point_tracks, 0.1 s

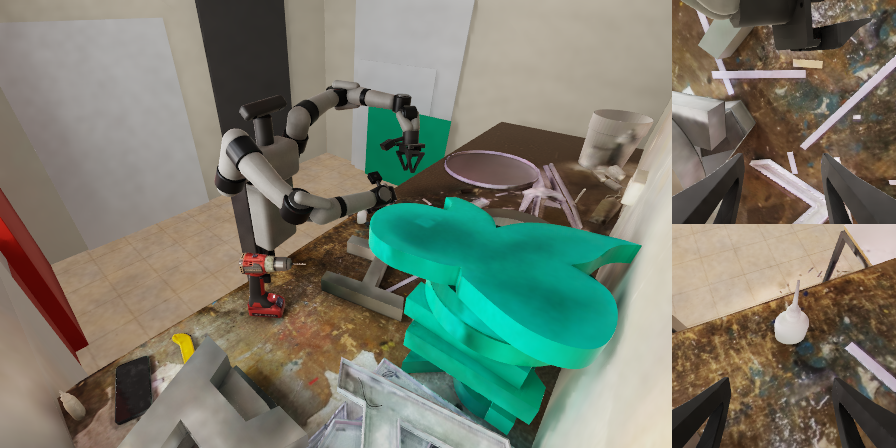R 141 -74 1286, -31 15 94, 90 -26 34, 64. L 267 -202 1194, 3 94 34, -28 -32 91, 49. Camera 804, 0 -83 -56
0: (385.7, 198.2, 1.173)
1: (362.5, 207.8, 1.272)
2: (381.1, 202.7, 1.300)
10: (410.7, 134.6, 1.154)
11: (404.6, 167.0, 1.225)
12: (413.8, 170.1, 1.162)

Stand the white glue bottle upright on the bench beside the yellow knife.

0: (386.7, 197.8, 1.176)
1: (363.5, 207.3, 1.274)
2: (382.1, 202.3, 1.303)
10: (410.8, 134.5, 1.153)
11: (404.6, 167.0, 1.226)
12: (413.9, 170.1, 1.162)
